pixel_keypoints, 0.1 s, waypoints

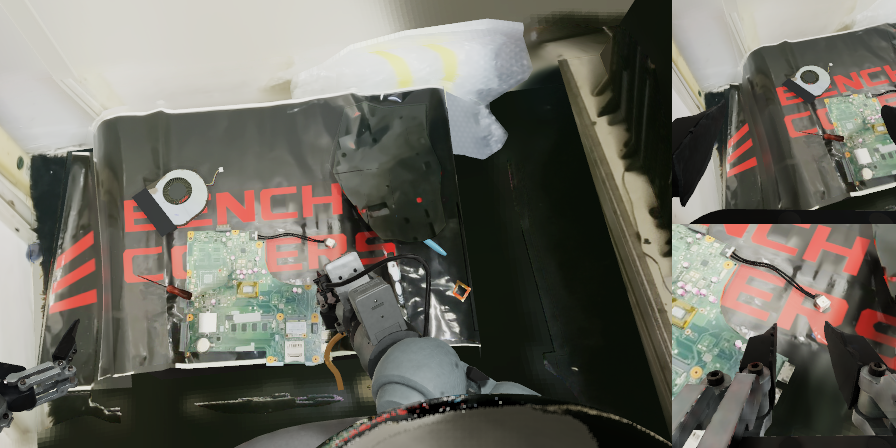R -9 63 1032, -32 -35 88, 89 -44 15, 30. L -326 96 808, 13 -60 79, 99 17 -4, 92. Camera 1068, 0 -31 -95

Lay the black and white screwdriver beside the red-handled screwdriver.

R546635503501583505538564504
